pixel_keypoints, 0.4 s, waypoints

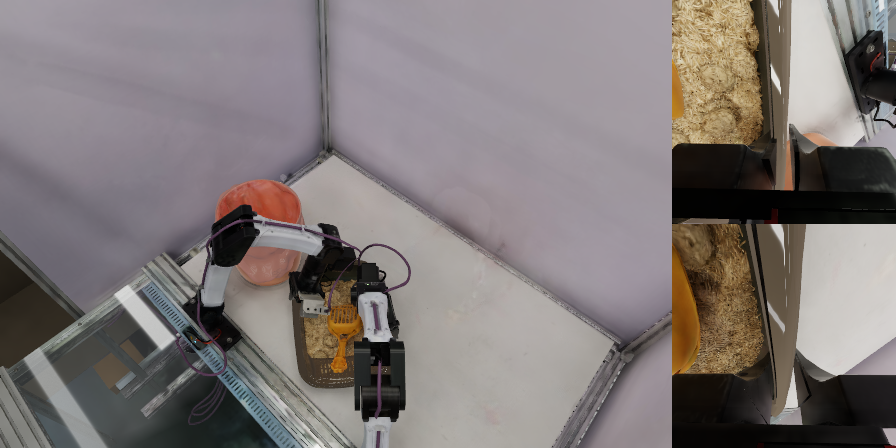R 150 299 1212, 36 43 83, 91 -34 -22, 21. L -116 211 1262, -36 82 45, -90 -16 -41, 13. Camera 1200, 0 -61 -79

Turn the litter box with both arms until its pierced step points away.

R544642503549660503561654506 L471565497455615496463615494
